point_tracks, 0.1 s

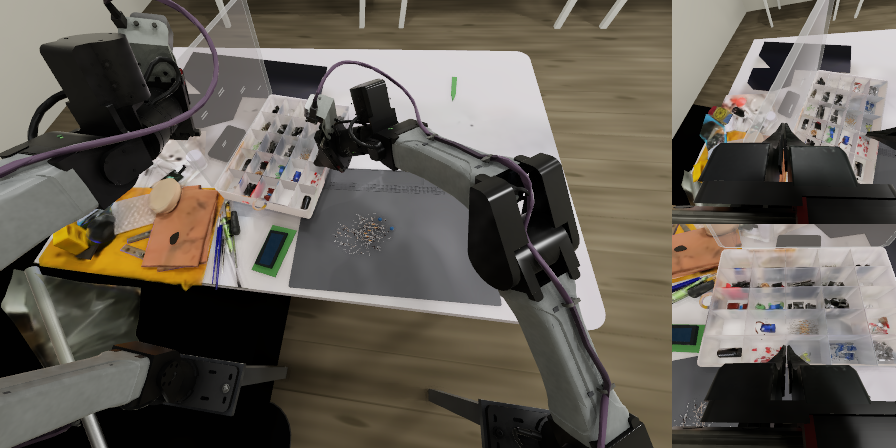R -43 -151 658, -83 -1 56, 29 -86 42, 2. L -269 -200 487, -14 -67 73, 98 -2 18, 0. Camera 564, -7 -46 -89
0: (362.5, 153.8, 0.592)
1: (316.4, 164.0, 0.654)
2: (319.3, 157.0, 0.663)
10: (161.6, 141.4, 0.400)
11: (189.1, 110.6, 0.489)
12: (176.8, 109.9, 0.485)

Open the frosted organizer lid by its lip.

0: (362.5, 153.8, 0.592)
1: (316.5, 163.7, 0.654)
2: (319.2, 157.3, 0.663)
10: (149.5, 137.8, 0.387)
11: (178.3, 105.5, 0.474)
12: (165.6, 105.4, 0.471)
